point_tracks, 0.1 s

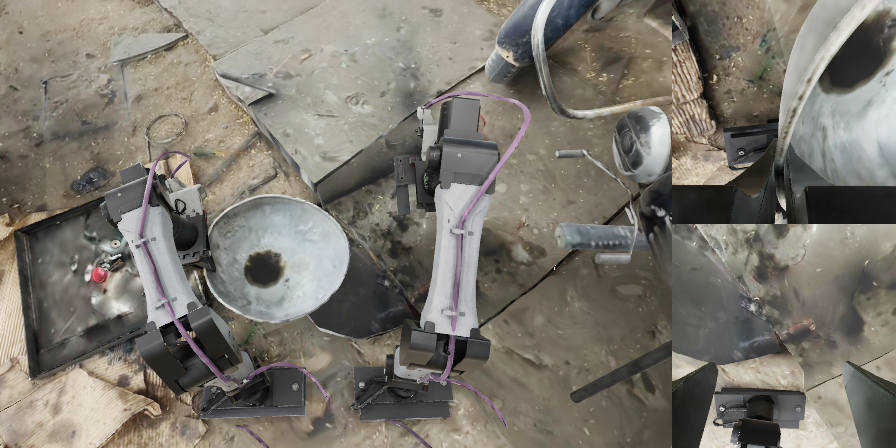R 172 -31 760, 0 5 100, 100 -6 0, 87. L -254 83 820, 23 30 92, 96 -22 -17, 3. Camera 954, -2 -48 -88
0: (445.3, 200.3, 0.640)
1: (399.6, 209.0, 0.760)
2: (456.6, 205.5, 0.760)
10: (174.9, 250.5, 0.709)
11: (215.7, 263.8, 0.818)
12: (205.4, 266.1, 0.822)

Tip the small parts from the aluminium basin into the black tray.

0: (445.3, 200.2, 0.640)
1: (399.5, 208.8, 0.760)
2: (456.6, 205.4, 0.760)
10: (191.8, 249.2, 0.737)
11: (231.3, 266.2, 0.841)
12: (222.7, 268.3, 0.845)
